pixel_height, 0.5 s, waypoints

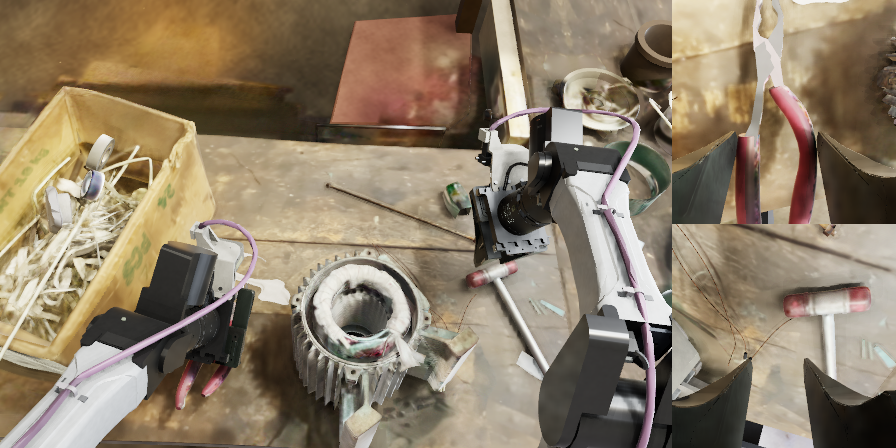R 243 727 348, -20 96 22, 97 16 21, 39. L -149 768 233, 19 88 44, 97 -9 -25, 60. Camera 839, 2 88 48, 100 -2 0

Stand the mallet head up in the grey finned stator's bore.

R514274080486481479499 L218351030505503508459
